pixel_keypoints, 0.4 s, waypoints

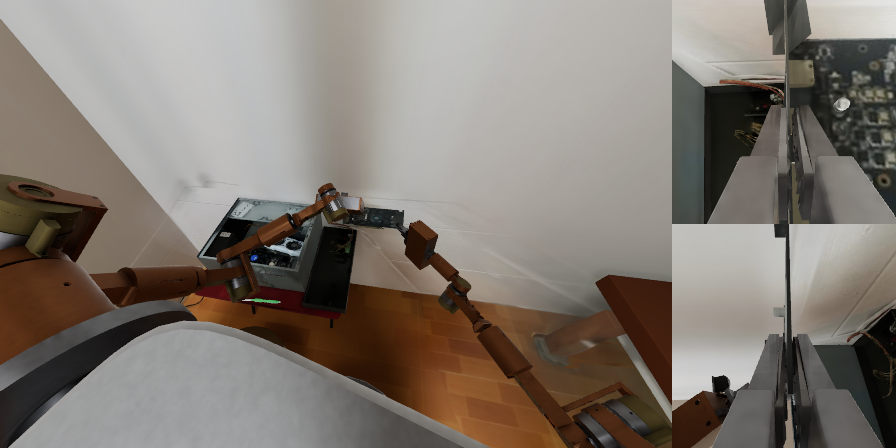R 236 10 840, -45 -58 68, 11 72 69, 2. L 40 -52 891, 23 14 96, 96 11 -25, 1. Base. Head 23 49. Camera 919, -4 -67 -74

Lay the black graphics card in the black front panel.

R586535501563503505563506496 L503470500512481502508480498 B500500478 E499499
